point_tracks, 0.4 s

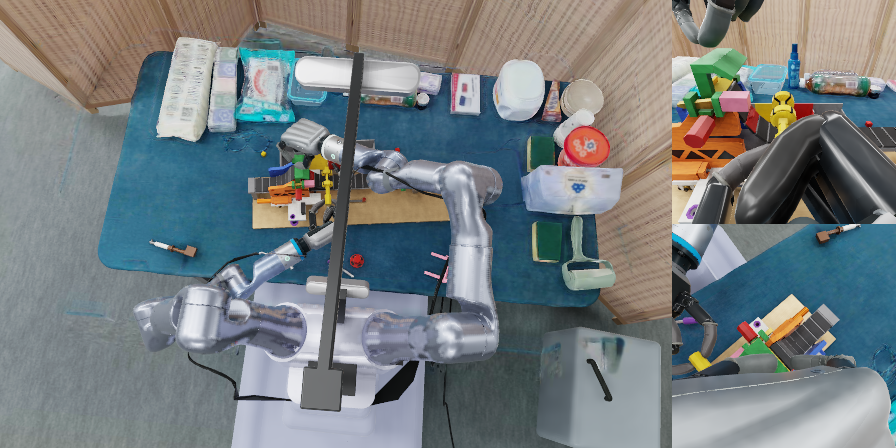R -106 -152 1189, -36 60 71, -76 -63 15, 12, tips -10 102 112, -23 122 132, -28 81 85, -45 82 78, -63 85 73. L -20 -60 1235, -3 -84 54, 100 -3 0, 15, tips -6 94 115, 14 115 144, 16 84 79, 34 89 74, 51 87 66. Camera 1304, 0 -29 -96
0: (308.8, 126.6, 1.104)
1: (298.2, 166.7, 1.187)
2: (288.6, 158.9, 1.191)
3: (-0.010, 0.102, 0.112)
4: (-0.023, 0.122, 0.132)
5: (-0.028, 0.081, 0.085)
6: (-0.045, 0.082, 0.078)
7: (-0.063, 0.085, 0.073)
10: (329.0, 240.7, 1.170)
11: (335.0, 200.5, 1.235)
12: (321.3, 200.9, 1.235)
13: (-0.006, 0.094, 0.115)
14: (0.014, 0.115, 0.144)
15: (0.016, 0.084, 0.079)
16: (0.034, 0.089, 0.074)
17: (0.051, 0.087, 0.066)

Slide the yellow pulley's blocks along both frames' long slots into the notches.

0: (308.8, 126.6, 1.104)
1: (298.1, 166.6, 1.187)
2: (288.7, 159.0, 1.191)
10: (324.7, 239.9, 1.187)
11: (327.7, 199.9, 1.251)
12: (320.1, 200.1, 1.250)
